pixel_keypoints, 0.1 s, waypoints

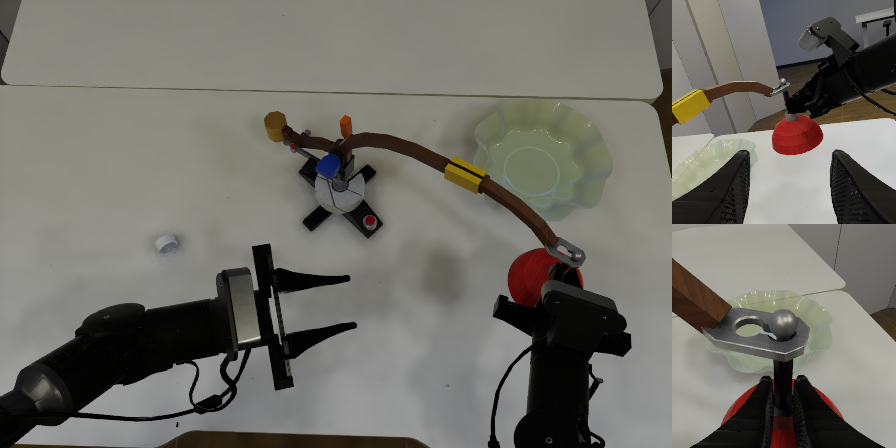R 269 63 681, 29 -69 67, 95 29 -12, 8. L 4 82 594, 98 -16 15, 18 97 -14, 39. Camera 863, 0 -38 -93

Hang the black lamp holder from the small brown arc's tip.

R720708520715580517732588519 L388652498510665498499574500
